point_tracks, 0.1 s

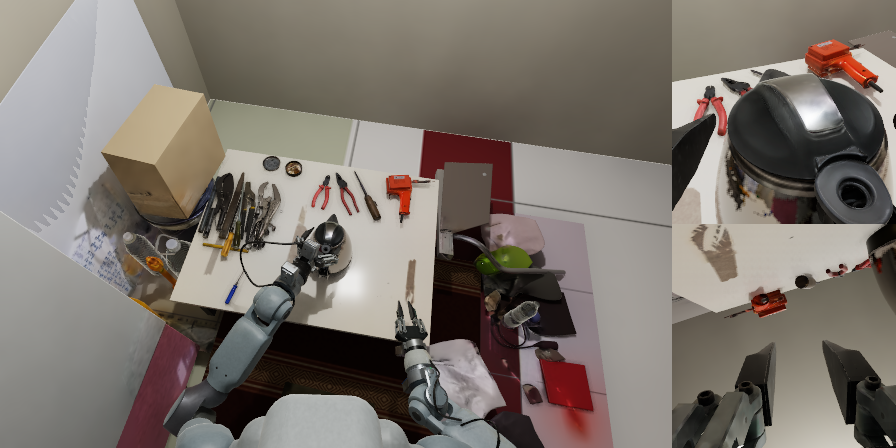R 208 244 1199, -9 -73 68, -97 -10 -24, 31. L -24 34 1225, 49 -61 62, 86 45 -23, 101. Camera 1269, 1 -47 -88
0: (412.9, 340.9, 1.118)
1: (411.9, 304.7, 1.206)
2: (396.3, 303.7, 1.193)
10: (307.9, 260.8, 1.150)
11: (345.3, 244.0, 1.211)
12: (311.8, 226.2, 1.239)

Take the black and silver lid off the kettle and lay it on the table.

0: (412.9, 340.9, 1.118)
1: (411.7, 304.6, 1.205)
2: (396.5, 303.8, 1.193)
10: (308.5, 260.8, 1.154)
11: (345.7, 244.0, 1.215)
12: (312.3, 226.3, 1.243)
